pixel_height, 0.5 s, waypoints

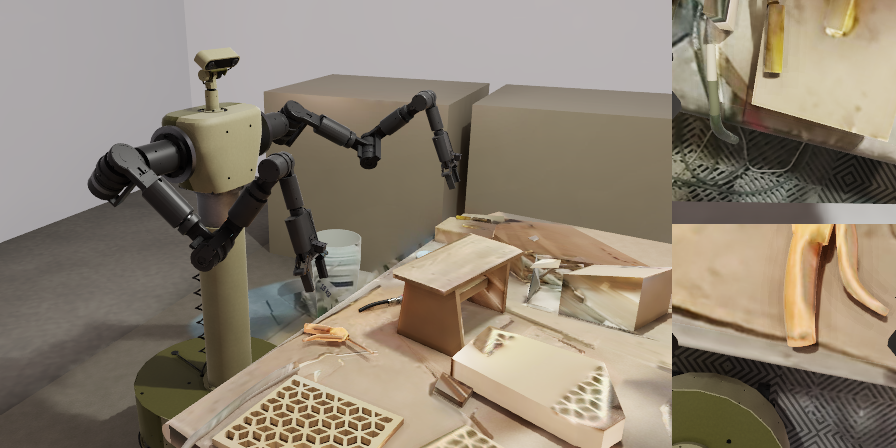R -49 736 1543, 25 96 -11, -38 -1 -93, 78. L 443 678 2272, 33 94 -12, -35 0 -94, 78. Base. Camera 876, 0 34 94, 100 0 0

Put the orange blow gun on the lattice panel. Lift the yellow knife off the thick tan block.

R318285140500500500500 L455186198500500500500 B523492501
